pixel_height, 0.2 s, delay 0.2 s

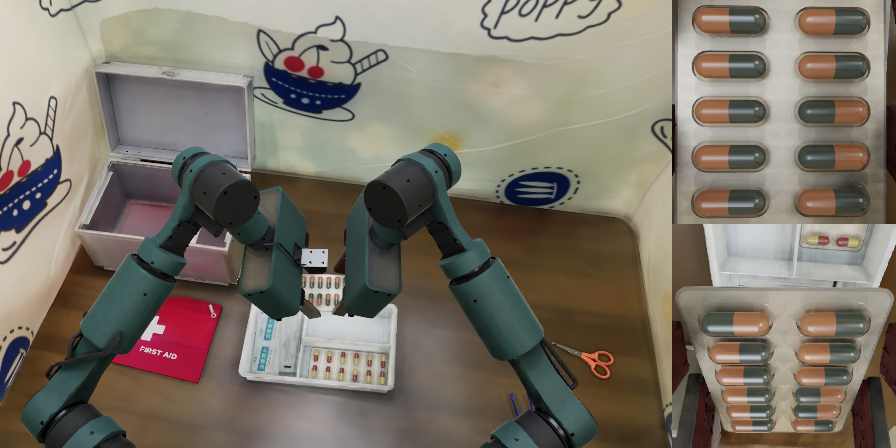R 8 743 419, -35 94 2, -3 1 -100, 58. L -33 754 420, 42 91 -2, -3 -1 -100, 58. Camera 924, 0 82 58, 100 0 0

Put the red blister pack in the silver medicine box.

R342288181500500500516 L313291170500500500494
